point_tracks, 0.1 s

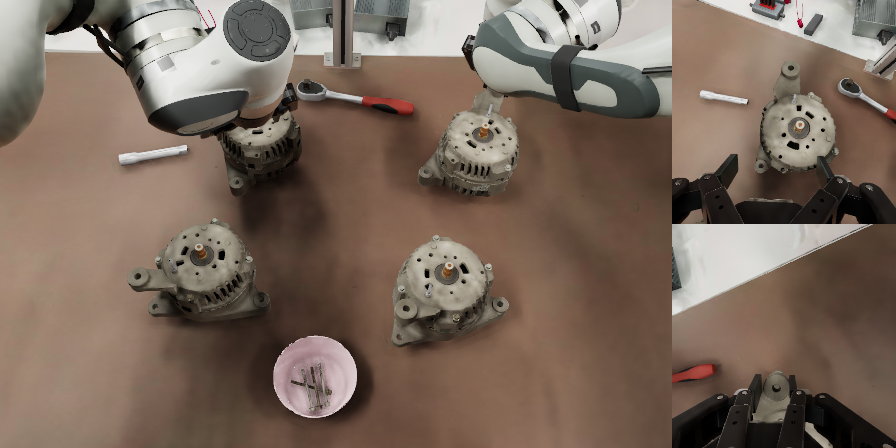R 274 -237 1041, 12 31 94, 88 40 -25, 34. L -141 -155 969, -18 11 98, 92 -33 20, 88. Camera 911, 0 -54 -84
0: (508.4, 42.0, 0.928)
1: (483.5, 78.3, 1.047)
2: (513.7, 89.2, 1.034)
10: (248.8, 101.9, 0.852)
11: (278.5, 115.0, 0.980)
12: (212.8, 135.4, 0.958)

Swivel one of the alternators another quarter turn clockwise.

0: (518.2, 46.0, 0.923)
1: (506.8, 86.7, 1.037)
2: (517.1, 92.4, 1.030)
10: (241.5, 67.5, 0.886)
11: (269.5, 84.2, 1.015)
12: (206.7, 104.7, 0.991)
